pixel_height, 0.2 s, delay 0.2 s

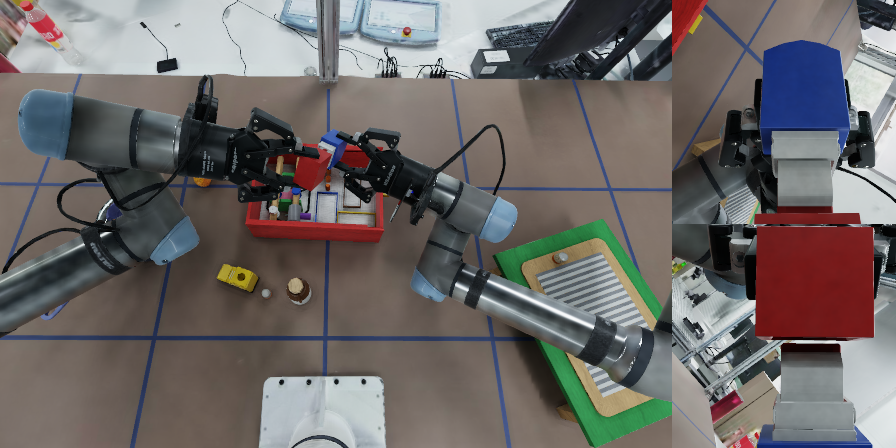R 9 483 329, -91 -9 41, 30 -81 50, 50. L -39 417 250, 93 37 4, 31 -81 50, 50. Camera 788, 1 93 36, 100 -1 0

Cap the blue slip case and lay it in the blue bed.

R338150305500500500461 L312164360503493504460
